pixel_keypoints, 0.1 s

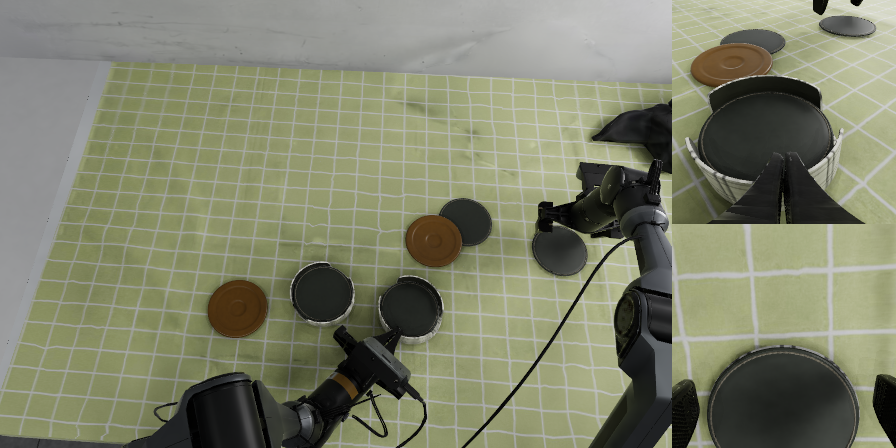R 432 8 991, 0 28 96, 100 10 -2, 97. L 100 187 892, 65 -47 60, 72 62 -29, 0. Camera 931, 1 -43 -90

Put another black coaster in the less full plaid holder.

R757478506695502505760511505 L511741516558684524549671524
